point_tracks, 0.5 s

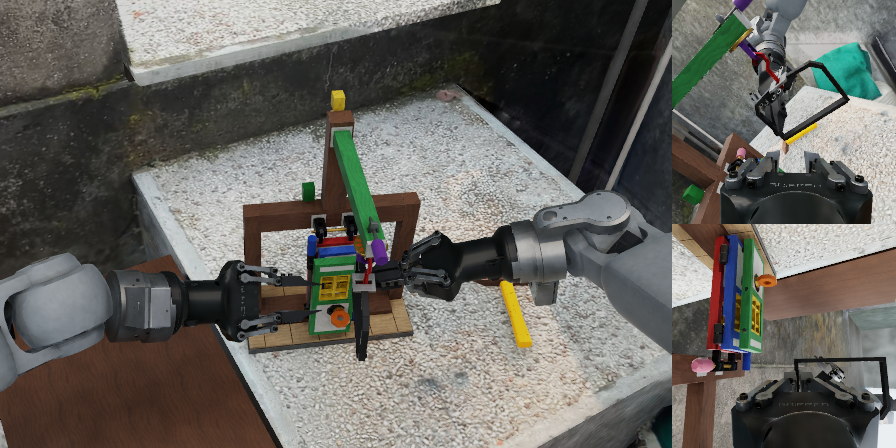R 30 70 886, -97 18 13, 3 70 -72, 5. L -27 90 870, 85 2 53, 2 100 -6, 30. Camera 869, 7 -72 -69
0: (456.6, 263.4, 0.870)
1: (359.7, 273.0, 0.895)
2: (360.8, 288.0, 0.877)
10: (221.5, 301.4, 0.807)
11: (313.8, 318.2, 0.868)
12: (313.2, 277.2, 0.872)

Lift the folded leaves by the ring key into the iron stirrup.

0: (456.6, 263.3, 0.870)
1: (359.8, 274.3, 0.893)
2: (360.7, 286.4, 0.879)
10: (235.7, 352.6, 0.865)
11: (309.8, 339.9, 0.951)
12: (316.3, 310.0, 0.927)
